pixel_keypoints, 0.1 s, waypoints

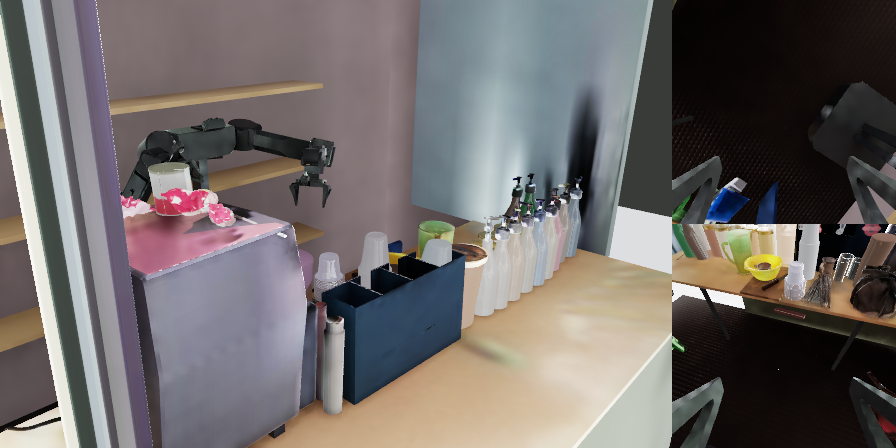R -478 -134 1953, 81 55 -21, -44 31 -84, 99. L -95 -75 2158, -6 99 9, -98 -8 20, 99. Base. Camera 829, 0 -94 -34

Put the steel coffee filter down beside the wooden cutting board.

R330411500368433500345447500 L477419500460468500492470501 B500500500
